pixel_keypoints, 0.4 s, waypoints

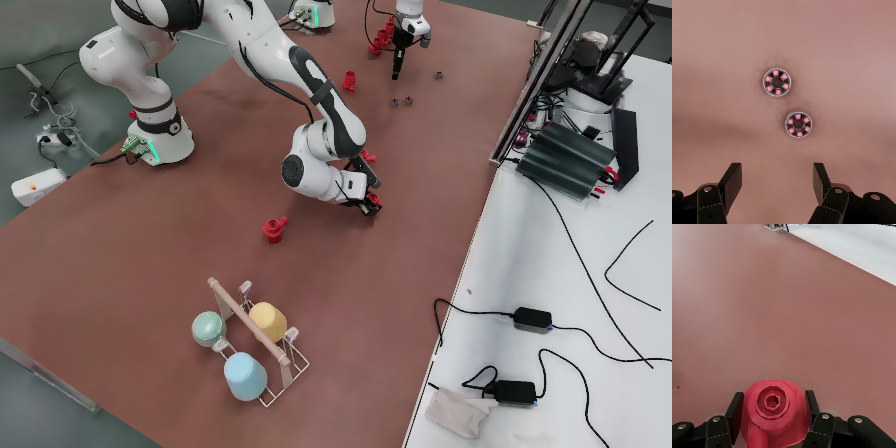R 109 -67 1074, 61 13 78, 48 73 -49, 56. L 225 -573 1373, -8 62 78, -17 76 -63, 60. Camera 859, 6 -60 -80

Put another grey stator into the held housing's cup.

R513454499533459491539472509 L569240494561296493562277497
